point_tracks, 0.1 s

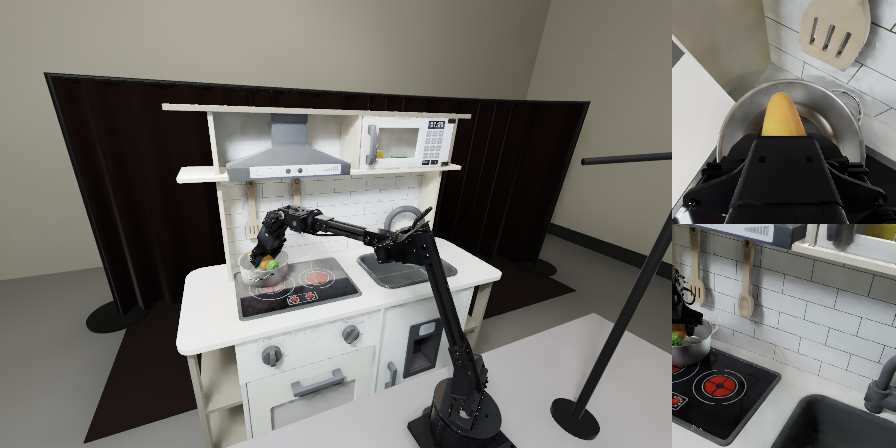R -176 84 691, -47 65 60, 60 -26 75, 37. Camera 396, 3 -93 -37
0: (280.5, 226.5, 0.619)
1: (253.5, 263.0, 0.669)
2: (272.2, 254.6, 0.712)

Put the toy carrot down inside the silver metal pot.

0: (280.1, 231.8, 0.625)
1: (255.5, 267.3, 0.678)
2: (270.8, 260.2, 0.714)
